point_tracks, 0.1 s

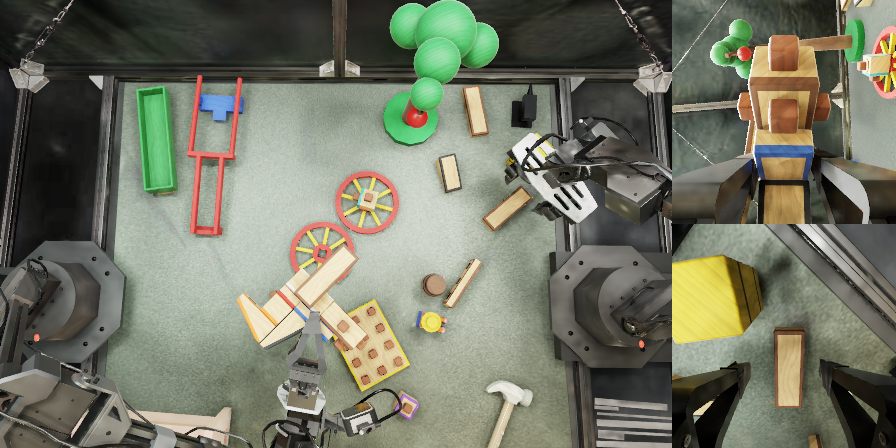R 326 -53 824, -1 14 99, 64 77 -10, 56. L -30 132 662, 25 -96 14, -7 12 99, 31. Camera 861, 0 -15 -99
0: (556.0, 177.6, 0.705)
1: (509.0, 177.1, 0.828)
2: (538.7, 210.4, 0.820)
10: (291.8, 405.1, 0.646)
11: (313.8, 317.0, 0.687)
12: (314.8, 319.6, 0.637)

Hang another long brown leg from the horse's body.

0: (556.3, 179.3, 0.709)
1: (510.4, 179.4, 0.832)
2: (540.8, 212.5, 0.823)
10: (291.9, 405.1, 0.645)
11: (314.0, 317.7, 0.672)
12: (314.4, 318.7, 0.652)
